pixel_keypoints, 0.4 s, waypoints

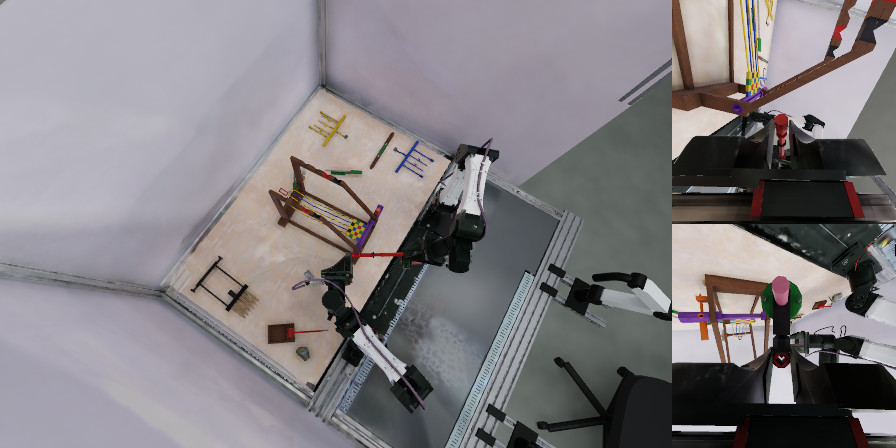R 247 105 1090, -60 36 72, -2 89 -46, 25. L 40 115 1106, 2 -89 45, -12 -45 -89, 20. Camera 1298, 1 -28 -96

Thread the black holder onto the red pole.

R601530500572542495573550505 L512601500512547508513550492
